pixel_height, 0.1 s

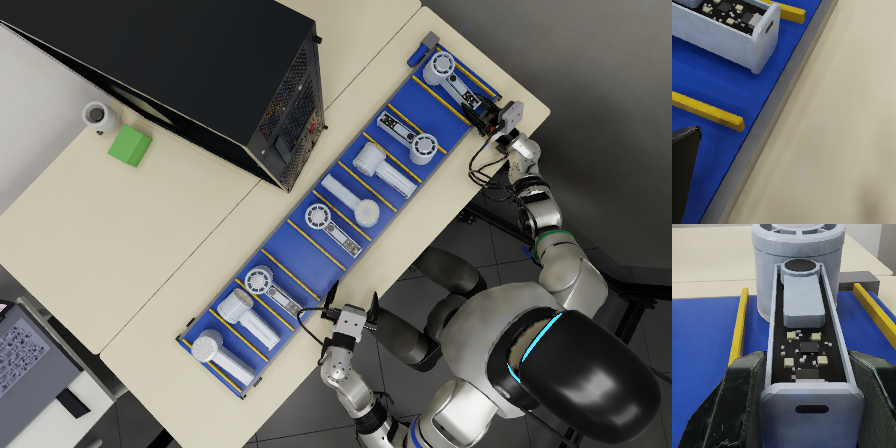R 311 819 331, -71 1 70, 70 1 71, 29. L 43 799 -103, 25 49 84, 96 1 -29, 82. Camera 867, 0 100 6, 100 0 0

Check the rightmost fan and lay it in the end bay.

R471101055499498499487
